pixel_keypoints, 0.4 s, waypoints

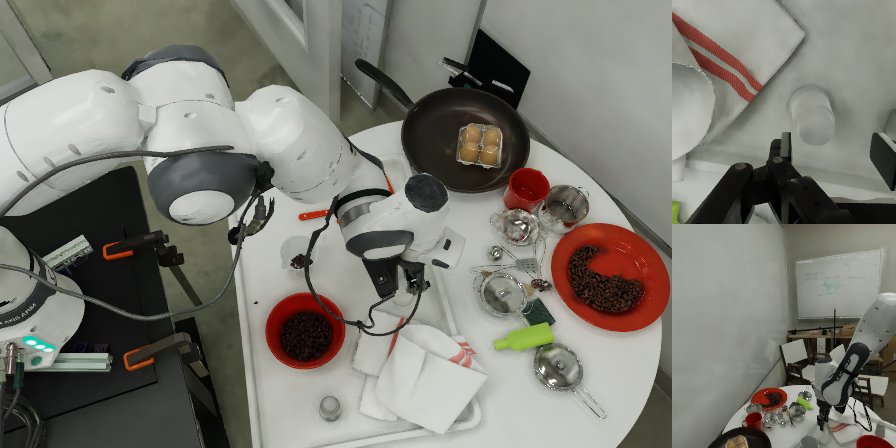R 142 106 1231, 0 45 89, -37 -83 42, 60. Camera 1252, 0 -46 -89

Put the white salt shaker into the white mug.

R577542497578602499562556496
